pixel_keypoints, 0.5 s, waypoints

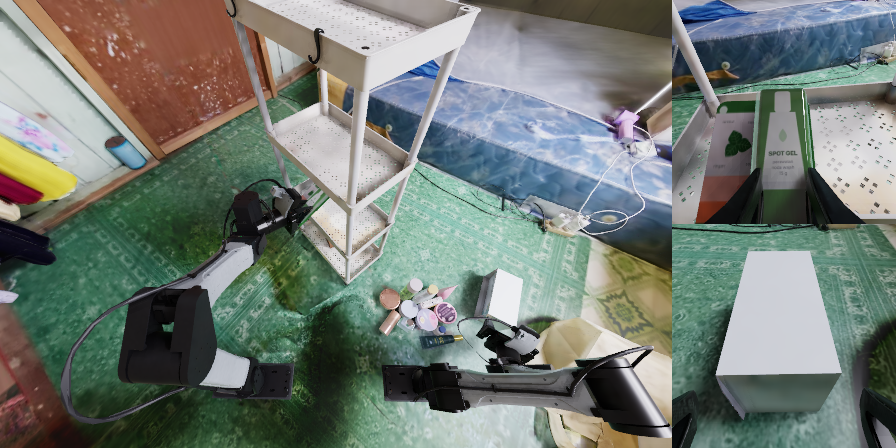R 566 353 725, 47 -42 77, 86 43 -29, 98. L -92 -56 666, 73 -41 54, 64 68 -35, 27. Camera 927, -1 -53 -85

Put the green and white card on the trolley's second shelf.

R671704500650642498683670502 L437489495473468502469462487
